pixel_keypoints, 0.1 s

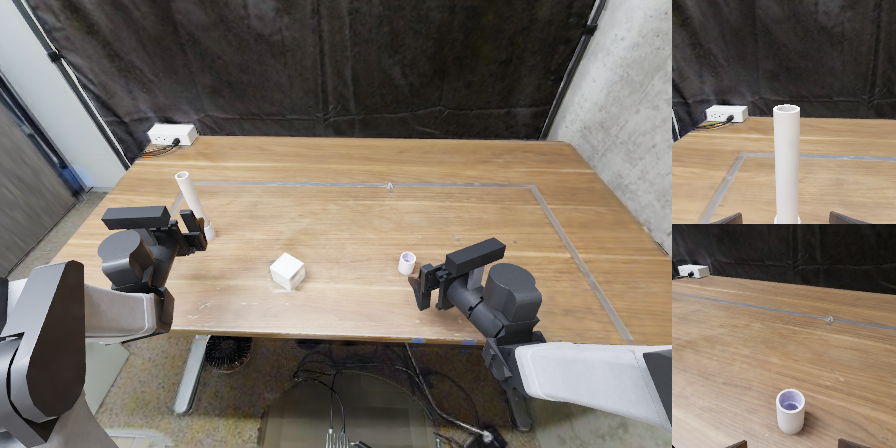R 188 105 640, -36 -48 80, 93 -28 25, 74. L -325 -1 673, -6 -73 68, 100 -5 4, 72. Camera 604, -1 -69 -72

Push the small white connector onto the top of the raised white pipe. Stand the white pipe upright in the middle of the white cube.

R623632540565585536603563535 L335555523373487520330490521
